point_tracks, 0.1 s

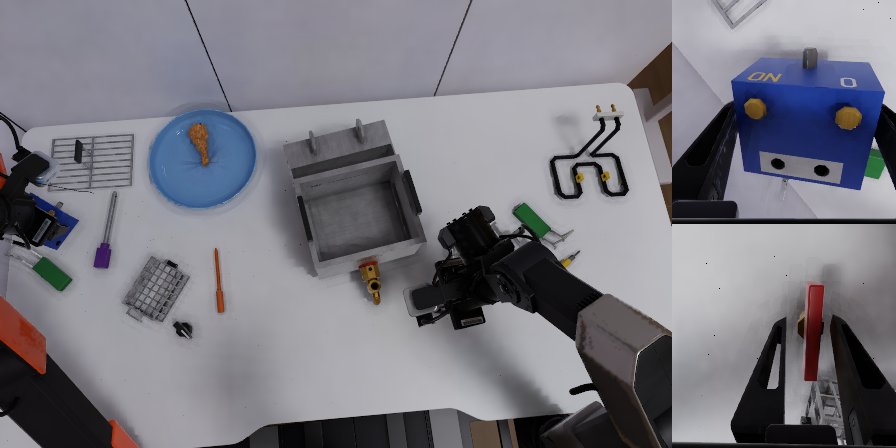R 164 129 794, -33 33 88, -24 -93 26, 26. L -493 -13 799, -9 1 100, 85 52 7, 77. Camera 837, 0 -27 -96
0: (476.9, 285.1, 0.689)
1: (438.4, 314.4, 0.788)
2: (430.4, 287.6, 0.801)
10: (-0.9, 214.0, 0.680)
11: (68.7, 231.4, 0.802)
12: (17.4, 201.1, 0.796)

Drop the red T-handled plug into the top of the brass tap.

0: (486.7, 281.6, 0.668)
1: (447.3, 317.8, 0.765)
2: (435.3, 278.6, 0.782)
10: (-0.9, 214.0, 0.679)
11: (57.9, 225.0, 0.801)
12: (28.2, 207.4, 0.797)
